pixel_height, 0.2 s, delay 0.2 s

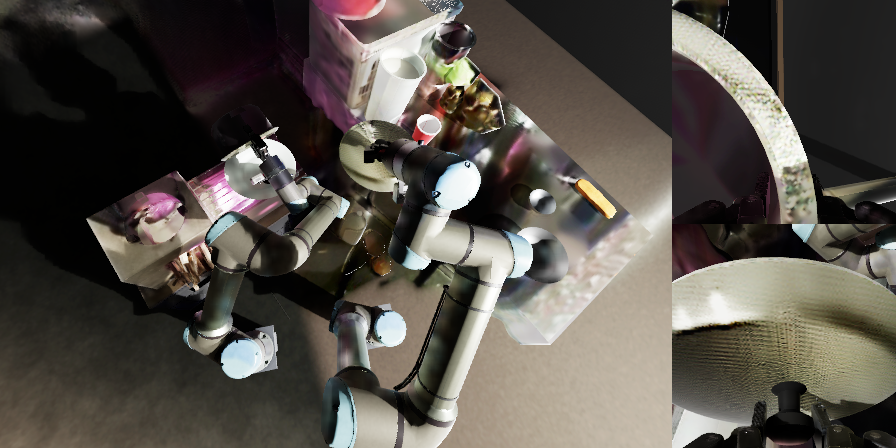R 161 542 399, -12 70 70, -98 0 -17, 35. L -229 759 597, -57 -45 69, 28 -89 -35, 28. Camera 1185, 8 94 34, 100 -9 0

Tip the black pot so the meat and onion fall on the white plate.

R381147643500500500465 L252136418509501508472
